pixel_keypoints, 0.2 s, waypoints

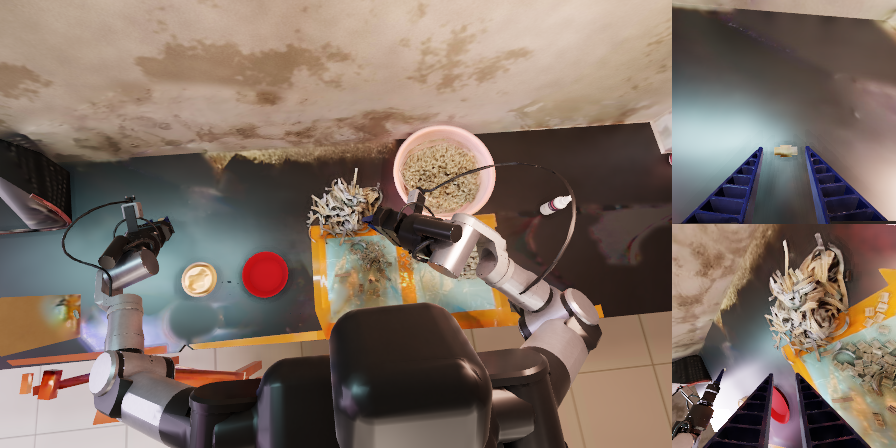R 83 -5 991, -52 -22 82, 63 55 55, 24. L -525 -12 1135, -15 -48 86, 98 -20 5, 44. Camera 1121, 0 -24 -97

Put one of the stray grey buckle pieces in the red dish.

R562514500526489497538505502 L313526500334491500314497500
